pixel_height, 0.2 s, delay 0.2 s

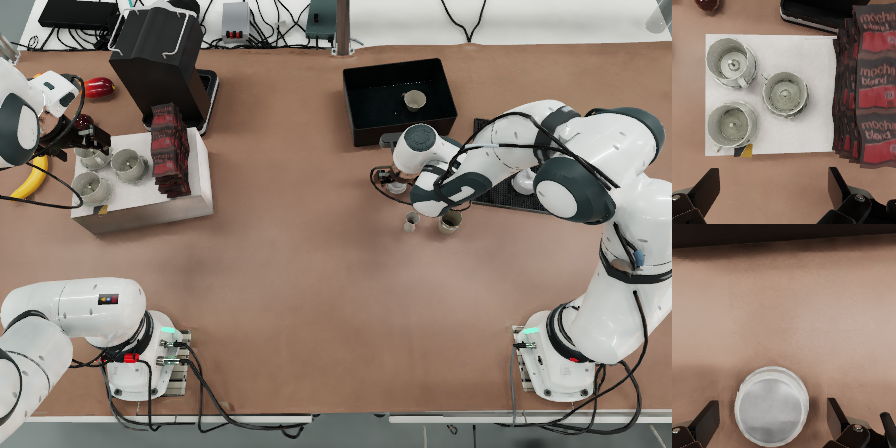R 172 1174 646, -2 98 22, 100 0 10, 89. L -570 842 539, -3 98 17, 99 0 16, 90. Camera 1187, -1 92 40, 100 1 0

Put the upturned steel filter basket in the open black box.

R397183012501500499484 L087155345500500500501
